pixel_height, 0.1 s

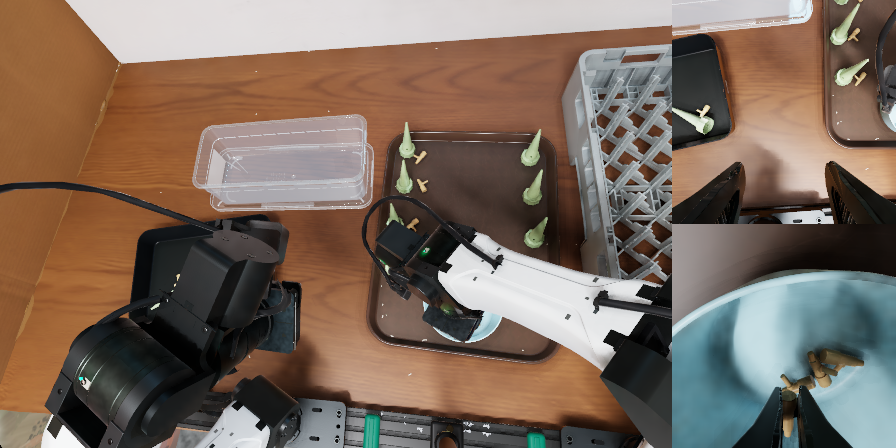R 66 712 139, 18 98 -1, 52 -9 85, 8. L -170 504 128, 8 87 49, 99 0 -16, 43. Camera 754, -18 91 39, 98 19 0

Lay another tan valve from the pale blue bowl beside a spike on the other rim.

R465273100507483504495 L280294249500500500501
